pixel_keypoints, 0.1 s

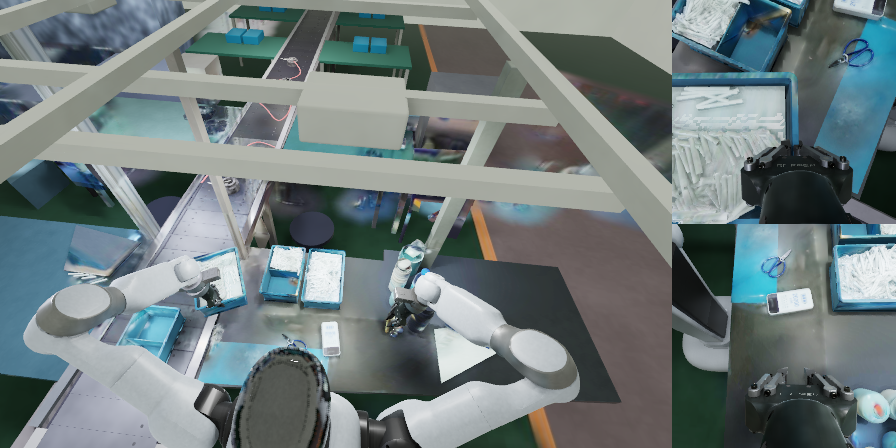R 200 381 1116, -33 59 73, 8 -76 65, 26. L -453 329 1165, 14 58 80, 35 73 -59, 4. Camera 1298, 3 -65 -76

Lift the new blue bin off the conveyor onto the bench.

R567629500551657497551636503 L380610488395630490395626484
